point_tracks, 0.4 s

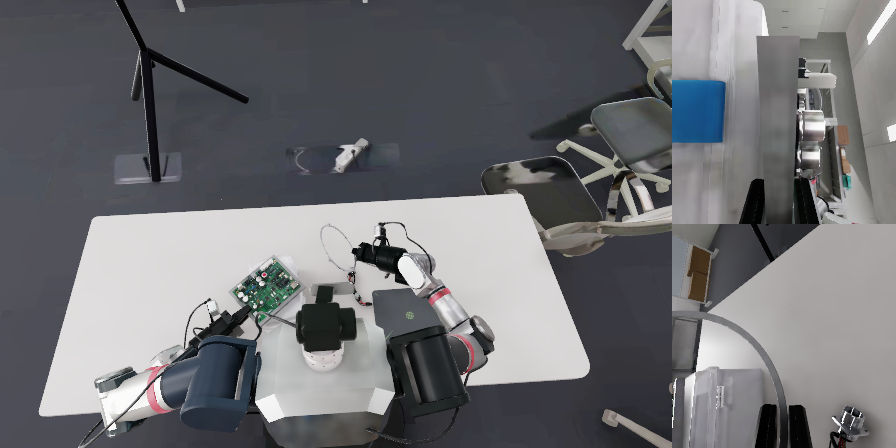R 72 101 1322, -72 -11 69, 64 30 71, 6. L -276 275 1190, 72 -60 34, -1 -50 -86, 15. Camera 1327, -1 -50 -87
0: (384.2, 258.8, 1.239)
1: (354.4, 252.0, 1.312)
2: (358.8, 253.8, 1.331)
10: (216.8, 337.9, 1.149)
11: (247.4, 309.4, 1.175)
12: (249.7, 312.9, 1.206)

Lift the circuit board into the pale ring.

0: (397.6, 282.2, 1.174)
1: (364.7, 264.1, 1.220)
2: (365.8, 266.4, 1.237)
10: (218.6, 327.8, 1.121)
11: (252.8, 302.9, 1.148)
12: (254.1, 304.9, 1.165)
